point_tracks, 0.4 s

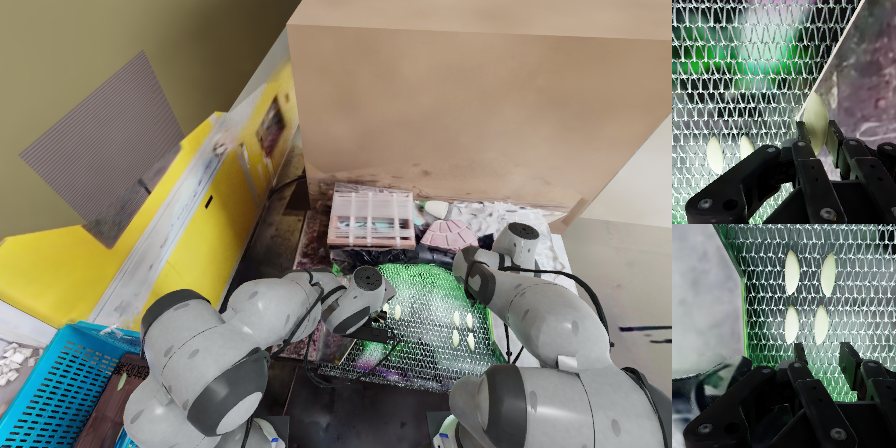R 444 246 1011, 1 68 73, -98 -12 13, 32. L 93 312 1054, 5 54 84, -98 -12 13, 19. Camera 1129, -3 -62 -79
0: (492.2, 282.0, 0.923)
1: (487.8, 304.4, 1.008)
2: (470.5, 301.9, 1.014)
10: (365.7, 308.3, 0.954)
11: (358.7, 319.4, 1.057)
12: (370.5, 321.3, 1.052)

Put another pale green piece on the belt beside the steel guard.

0: (492.2, 282.0, 0.923)
1: (487.8, 304.5, 1.008)
2: (470.5, 301.9, 1.014)
10: (383.2, 310.9, 0.972)
11: (377.3, 322.0, 1.074)
12: (383.5, 323.0, 1.071)
